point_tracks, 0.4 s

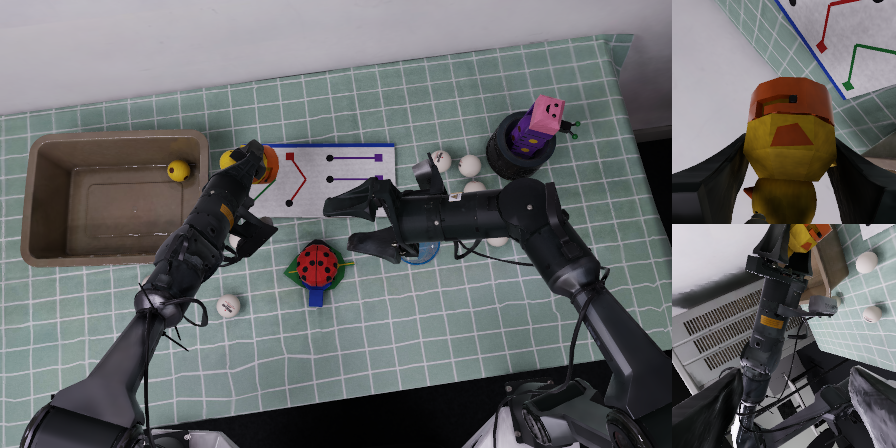R 14 2 732, -93 9 37, 35 55 76, 77. L -141 -97 884, 19 -62 76, -61 53 59, 58. Camera 1002, 0 -23 -97
0: (438.5, 216.8, 0.688)
1: (333.1, 203.6, 0.695)
2: (358.6, 244.7, 0.769)
10: (218.8, 208.2, 0.793)
11: (233.0, 176.6, 0.907)
12: (258.7, 146.8, 0.861)

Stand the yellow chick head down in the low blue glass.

0: (414.2, 196.9, 0.690)
1: (310.1, 177.5, 0.694)
2: (331.7, 233.2, 0.757)
10: (208.3, 237.3, 0.772)
11: (246.0, 191.6, 0.870)
12: (256.0, 166.7, 0.815)
